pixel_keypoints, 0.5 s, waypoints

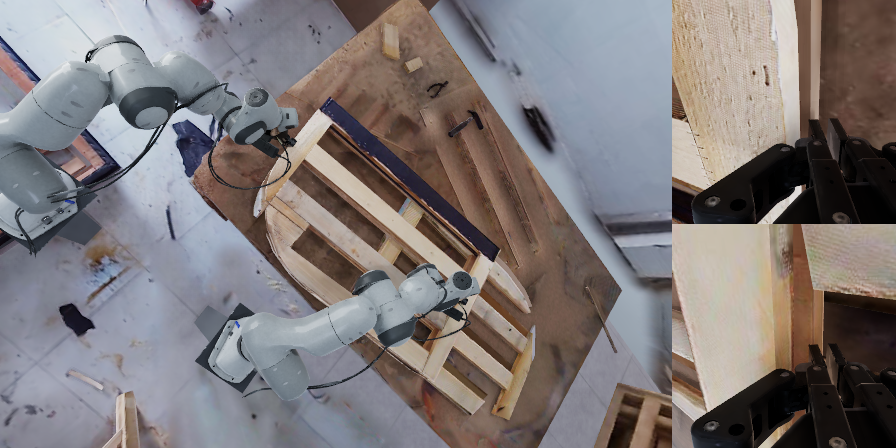R 488 314 1654, 15 35 93, -82 -48 31, 8. L -188 -306 1467, 13 20 97, -81 -55 22, 9. Camera 1405, 43 -11 -90

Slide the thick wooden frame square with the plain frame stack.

R619606503617615503614612501 L446364502453383500457386502
